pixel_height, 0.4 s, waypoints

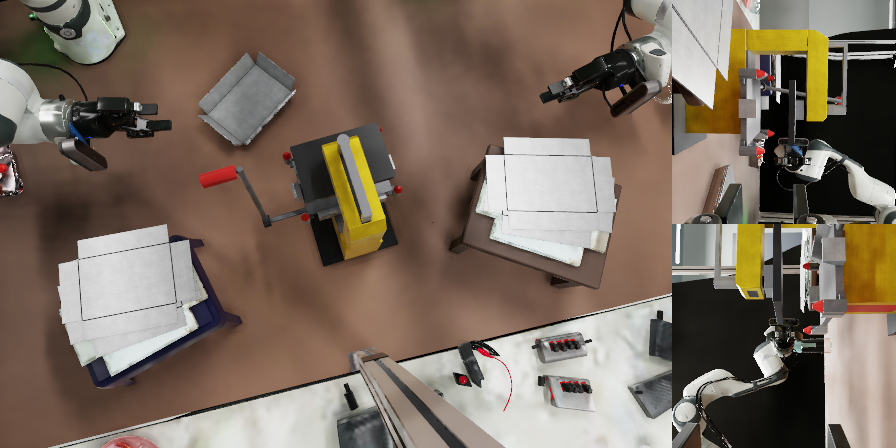R -361 846 405, 100 0 4, 0 100 1, 70. L 451 851 462, -93 2 -36, -2 -100 -2, 31. Camera 1078, 0 98 21, 100 0 0

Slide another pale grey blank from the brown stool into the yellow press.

R161117233500500501501 L560126170498504502499
